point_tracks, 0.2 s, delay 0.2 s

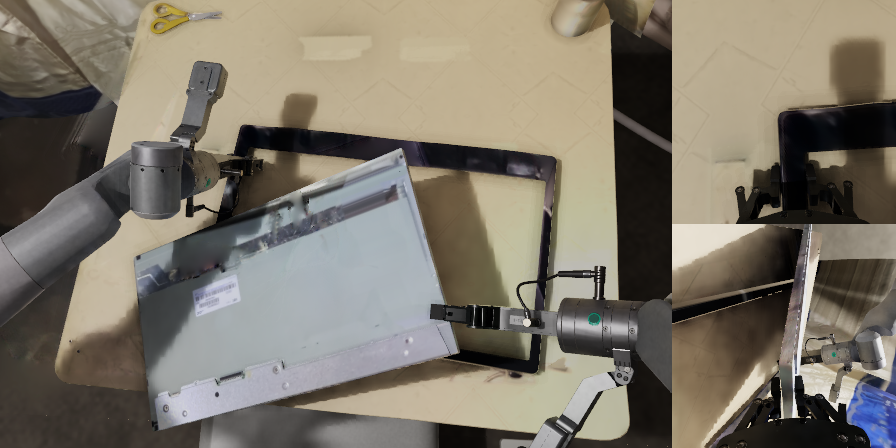R 129 104 692, -80 0 61, -60 -13 -79, 13. L -156 -102 943, 22 -20 95, 97 13 -20, 23. Camera 857, -13 -29 -95
0: (549.1, 323.1, 0.619)
1: (451.8, 312.7, 0.705)
2: (439.2, 312.4, 0.679)
10: (206.3, 169.1, 0.828)
11: (251.2, 162.1, 0.938)
12: (226.0, 159.1, 0.947)

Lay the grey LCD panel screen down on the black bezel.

0: (553.2, 308.4, 0.620)
1: (452.8, 299.7, 0.700)
2: (445.3, 299.4, 0.684)
10: (207.7, 180.5, 0.823)
11: (245.9, 171.4, 0.935)
12: (234.2, 169.9, 0.939)
